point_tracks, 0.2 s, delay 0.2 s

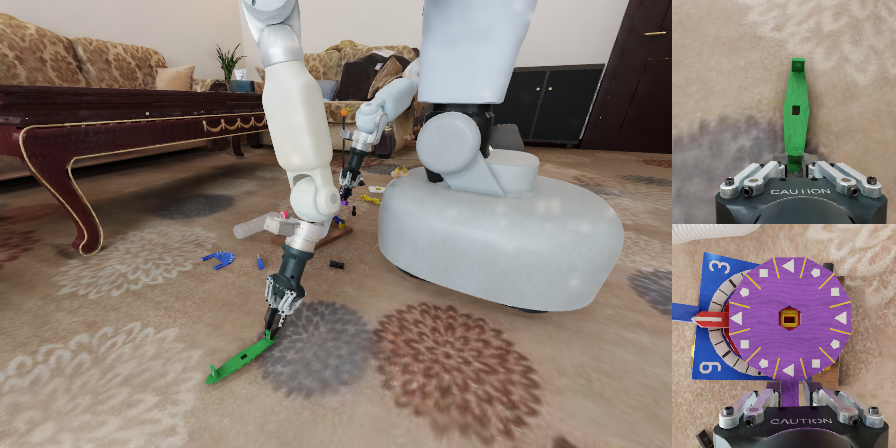R 24 -87 1021, -31 91 26, 61 -2 80, 24. L -138 228 581, -33 95 1, -76 -27 59, 16. Camera 474, 0 -91 -41
0: (353.2, 168.6, 0.990)
1: (339.0, 199.9, 1.004)
2: (346.0, 200.5, 1.039)
10: (288.8, 278.7, 0.580)
11: (264.9, 328.7, 0.591)
12: (275.5, 337.3, 0.570)

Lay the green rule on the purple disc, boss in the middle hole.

0: (359.9, 158.4, 0.981)
1: (344.2, 189.7, 0.995)
2: (352.1, 190.7, 1.035)
10: (290.0, 235.9, 0.589)
11: (270.9, 287.1, 0.602)
12: (278.9, 290.4, 0.597)
